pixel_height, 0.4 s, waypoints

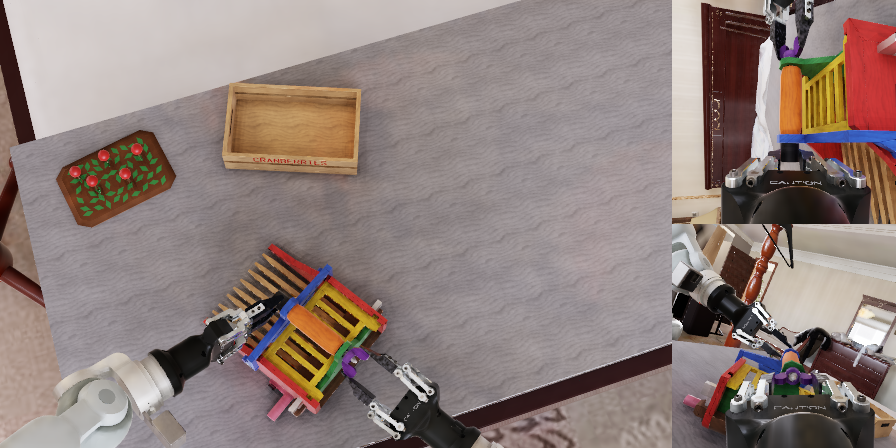R 29 1247 225, -77 0 64, 58 -40 71, 45. L -85 1246 310, 78 23 57, -15 97 -19, 23. Camera 1458, 0 95 33, 100 0 0

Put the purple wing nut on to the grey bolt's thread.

R357363210431500557455 L276304212500500500477
